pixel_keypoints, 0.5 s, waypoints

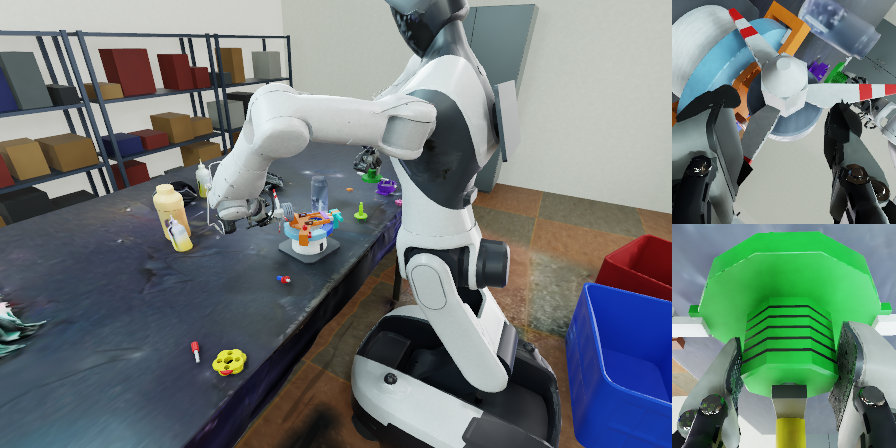R 177 -249 1638, 16 76 64, -79 -29 54, 50. L -225 -35 1122, 20 13 97, -27 -95 18, 46. Camera 684, 0 -88 -47

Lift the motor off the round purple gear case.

R522407491527440500522437485 L417474500430468501435500499
